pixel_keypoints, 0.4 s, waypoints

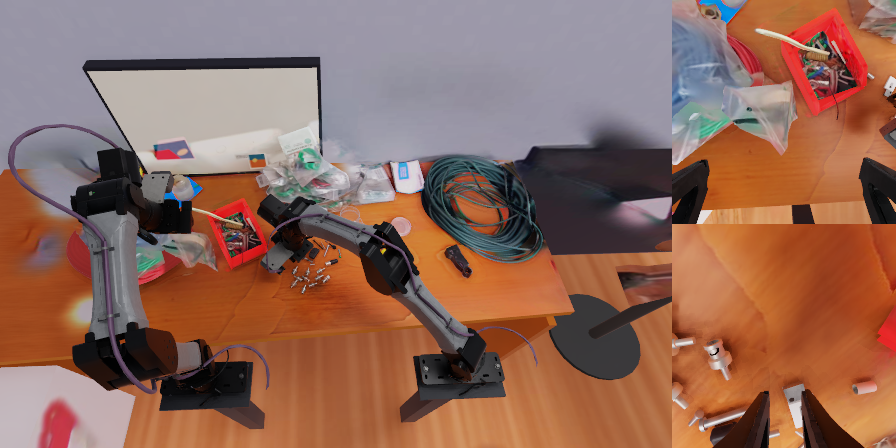R -132 88 1074, -17 45 87, -78 -60 16, 18. L -369 -4 816, -3 14 99, 100 -3 3, 90. Camera 977, 1 -56 -83

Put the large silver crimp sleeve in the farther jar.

R455501490449532491447518494 L307484500
